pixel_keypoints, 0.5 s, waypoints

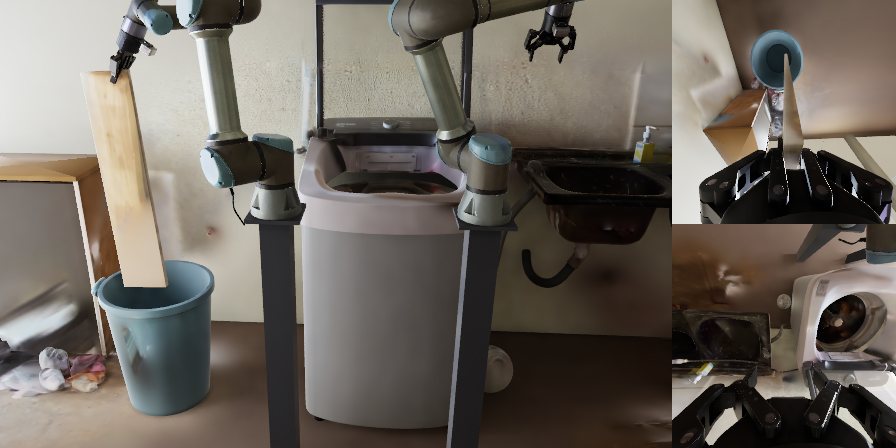R 674 -528 1865, 2 66 75, -100 -3 5, 88. L -748 -491 1958, -48 80 37, -14 35 -93, 21. Camera 600, 0 -93 -36

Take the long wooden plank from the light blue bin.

L311151427296203434299203425
